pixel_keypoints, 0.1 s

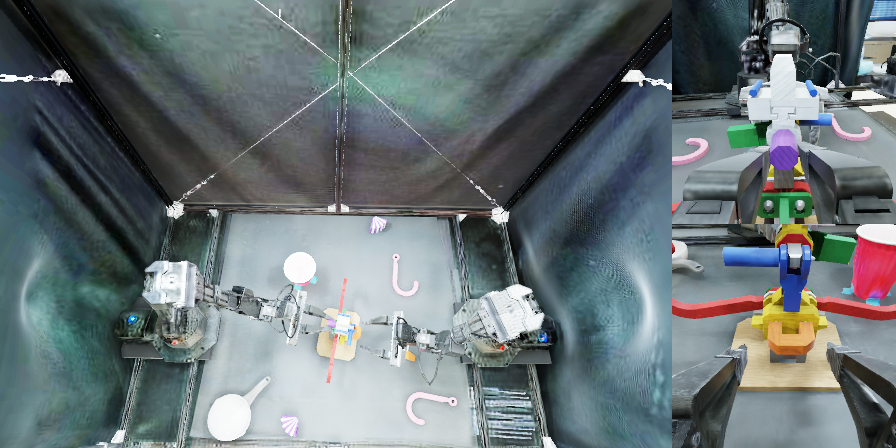R 86 330 1123, -96 -3 26, 15 -89 42, 59. L -17 285 1081, 98 18 -4, -18 89 -42, 19. Camera 1240, 1 -44 -90

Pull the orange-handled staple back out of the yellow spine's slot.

R565671504523686502527641506 L453636500493655502494640498
